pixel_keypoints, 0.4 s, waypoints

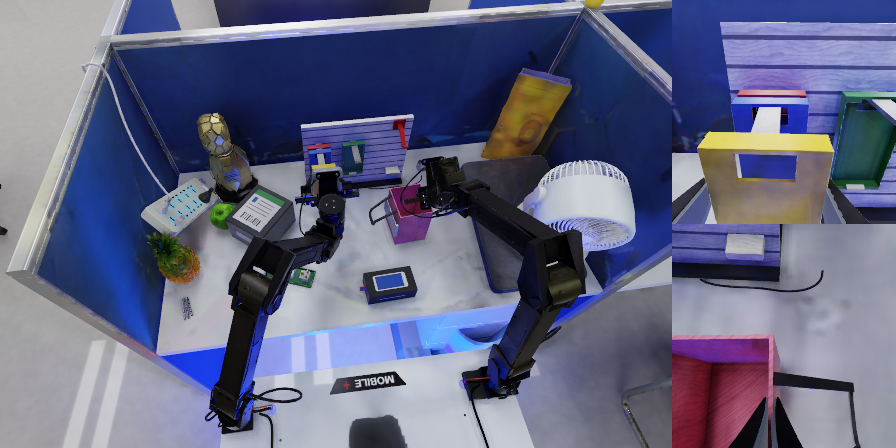R 249 -74 1020, -11 -7 99, 98 -16 10, 2. L -33 -131 1013, -13 -80 58, 99 -11 8, 64. Camera 939, 0 -56 -83

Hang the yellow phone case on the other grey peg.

R614438527582449511585445514 L514487483515433481499435484
